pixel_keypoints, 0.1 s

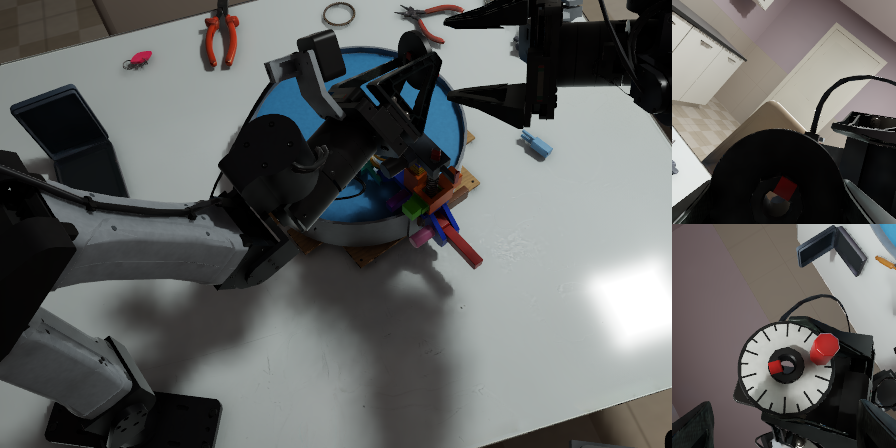R 120 -159 582, -94 -6 32, 13 84 53, 70. L 75 -155 600, 65 -75 14, 40 18 -90, 57. Camera 737, -7 -47 -88

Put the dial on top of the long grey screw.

R758247500623179498625322502 L496398497592262505558267488
